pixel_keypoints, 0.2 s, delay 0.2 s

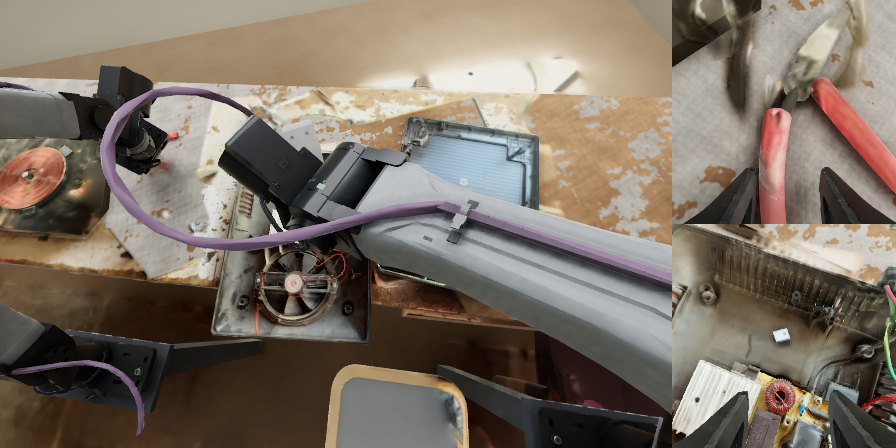R -42 -56 449, -12 -24 96, 95 -31 4, 41. L -429 -159 620, -43 -4 90, 45 -88 17, 32. Camera 513, -7 -37 -93

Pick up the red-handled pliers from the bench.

R478466500458456500491442500 L302384511320389508308414510
